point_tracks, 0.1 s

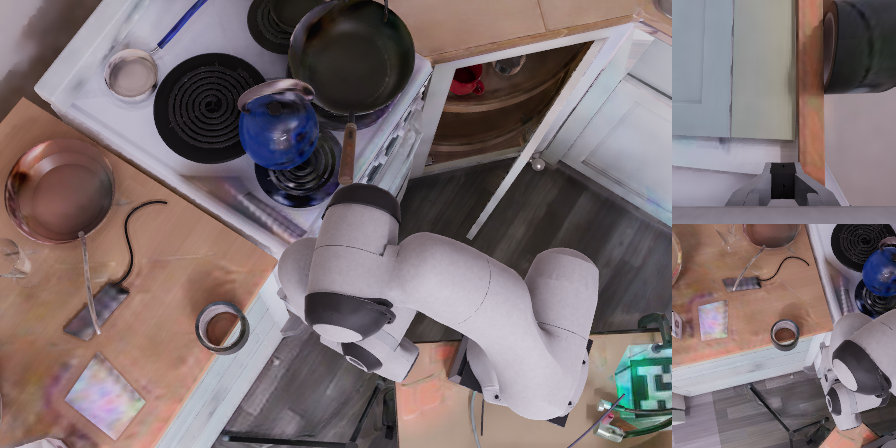R -101 138 1633, -85 -44 29, -14 -34 -93, 0. Camera 1569, 0 -25 -97
0: (336.2, 324.1, 1.598)
1: (285.1, 296.0, 1.642)
2: (283.1, 293.4, 1.623)

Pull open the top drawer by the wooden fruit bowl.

0: (335.2, 322.4, 1.623)
1: (282.8, 296.7, 1.661)
2: (281.0, 294.3, 1.643)
